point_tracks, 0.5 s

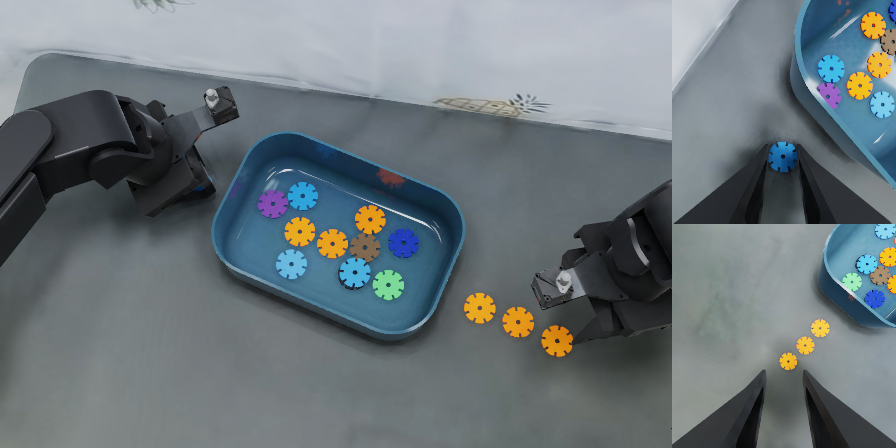R 221 86 957, -38 50 78, -33 -86 39, 38. L -144 -48 1089, 43 19 88, 41 83 -38, 29. Camera 1030, 0 -33 -94
0: (655.0, 255.6, 0.863)
1: (588.3, 345.5, 0.945)
2: (562.2, 289.9, 0.968)
10: (130.6, 148.9, 0.983)
11: (207.9, 197.6, 1.079)
12: (191.0, 159.5, 1.098)

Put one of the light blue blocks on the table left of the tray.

0: (655.0, 255.5, 0.863)
1: (588.4, 345.6, 0.945)
2: (562.1, 289.6, 0.968)
10: (131.6, 149.6, 0.984)
11: (210.7, 203.7, 1.078)
12: (189.4, 155.4, 1.102)
